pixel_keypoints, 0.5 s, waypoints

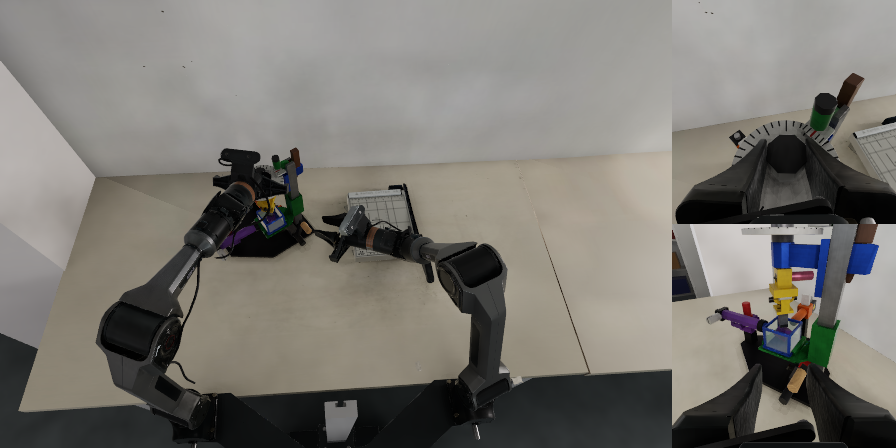R -33 7 1017, -87 -21 44, 43 -76 49, 36. L -178 -116 941, 11 -42 90, 99 13 -7, 30. Camera 992, 0 -53 -85

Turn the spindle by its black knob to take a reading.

R530520500483515502491494498 L398450503432430498415422502
